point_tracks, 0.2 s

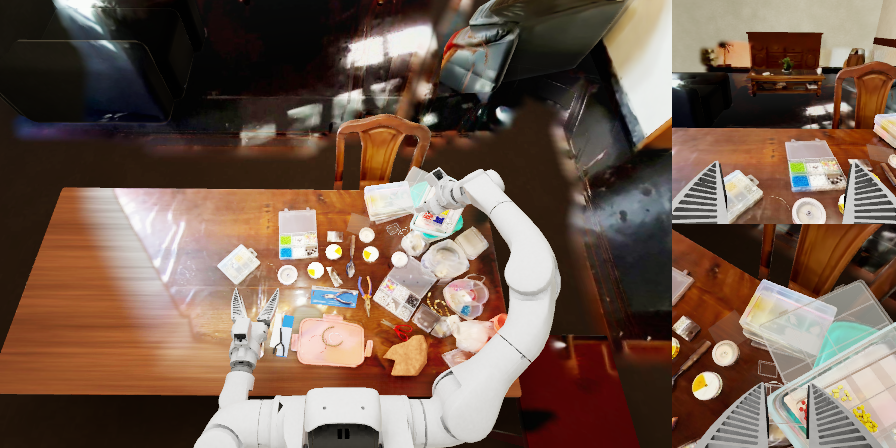R 309 -63 1308, -22 11 97, 83 -50 24, 40. L -249 215 1152, 1 -70 72, 100 1 0, 119. Camera 1415, 1 -42 -91
0: (438.7, 200.7, 1.192)
1: (415.8, 210.5, 1.301)
2: (428.7, 202.4, 1.315)
10: (250.4, 326.3, 1.066)
11: (279.1, 292.4, 1.152)
12: (235.2, 292.0, 1.152)

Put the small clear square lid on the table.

0: (438.4, 201.2, 1.192)
1: (416.2, 210.7, 1.302)
2: (428.0, 203.3, 1.315)
